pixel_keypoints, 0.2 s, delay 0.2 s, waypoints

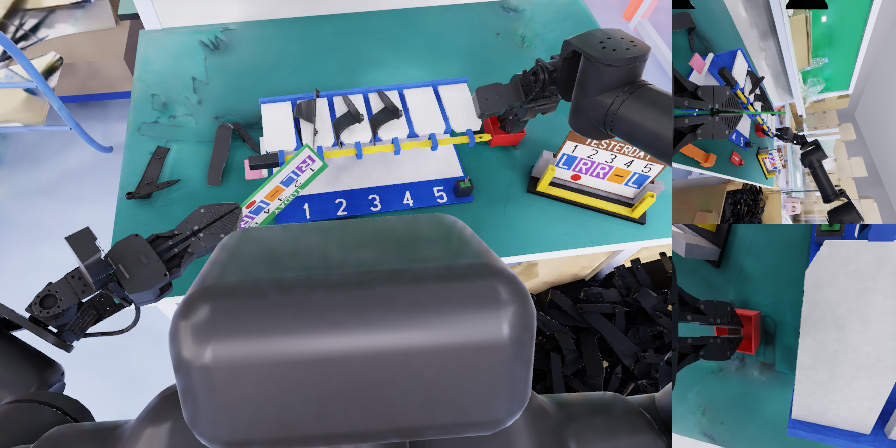R 358 -217 954, 4 11 99, -22 -97 12, 12. L -151 -14 660, 75 -52 42, 64 73 -23, 4. Camera 775, 0 -50 -87

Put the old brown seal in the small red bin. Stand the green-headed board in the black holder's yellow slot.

R691314500671353501668340499 L333519506411461492404447494
